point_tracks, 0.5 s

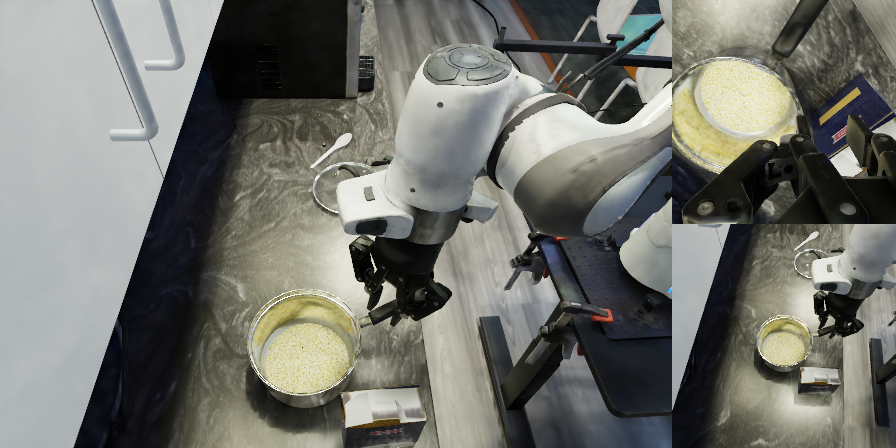R 66 113 604, -12 71 69, 77 51 -39, 34. Camera 739, 0 -65 -76
0: (405.9, 248.4, 0.520)
1: (369.6, 297.2, 0.614)
2: (402.3, 320.5, 0.593)

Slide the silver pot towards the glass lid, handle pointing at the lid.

0: (426.3, 229.7, 0.565)
1: (384.2, 269.4, 0.666)
2: (410.0, 307.3, 0.626)
